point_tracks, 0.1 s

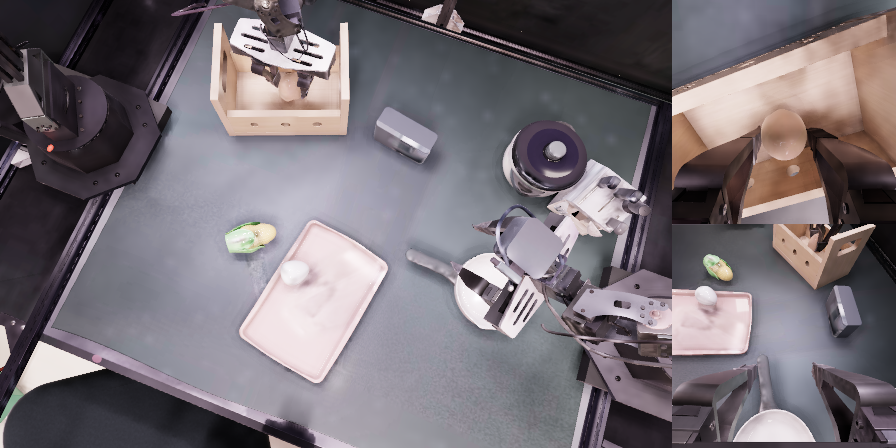R 176 31 575, -57 -31 76, 56 -82 8, 54. L -76 -228 715, 2 21 98, 94 32 -9, 38. Camera 708, 1 -22 -98
0: (555.4, 285.7, 0.485)
1: (453.9, 270.8, 0.572)
2: (483.6, 224.7, 0.578)
10: (279.1, 40.0, 0.598)
11: (306.5, 90.7, 0.713)
12: (273.6, 80.6, 0.718)

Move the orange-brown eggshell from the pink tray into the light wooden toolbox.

0: (555.4, 285.6, 0.484)
1: (454.0, 270.7, 0.572)
2: (483.6, 224.7, 0.578)
10: (277.7, 47.6, 0.617)
11: (300.6, 96.2, 0.733)
12: (271.8, 87.2, 0.736)
